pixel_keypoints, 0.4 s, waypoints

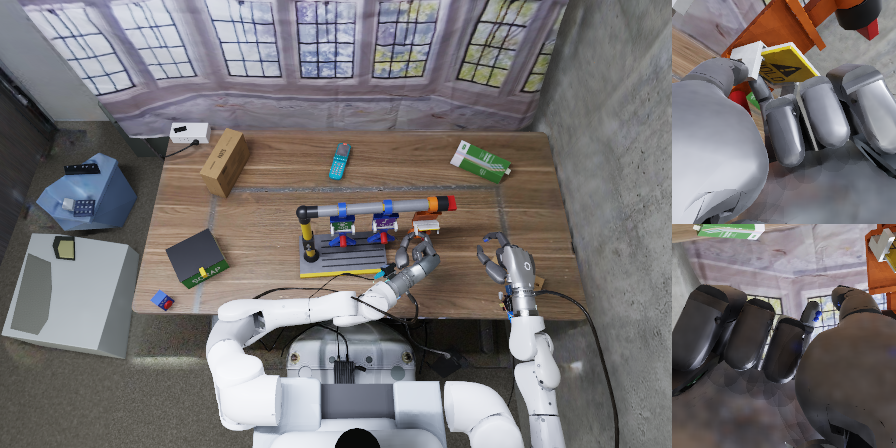R 399 52 1189, -49 -38 78, -63 77 -2, 16, tips -49 -148 236, -46 -170 235, -21 -141 139, -5 -146 136, 10 -155 126. L 235 27 1276, -2 -94 34, 100 -3 -3, 4, tips -40 156 221, -42 169 221, -19 148 133, 3 148 132, 18 157 122. Camera 1387, -2 -43 -90

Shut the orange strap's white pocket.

R681558500650519500640538500t500499500i500501500 L585563471583509494577510494t500500500
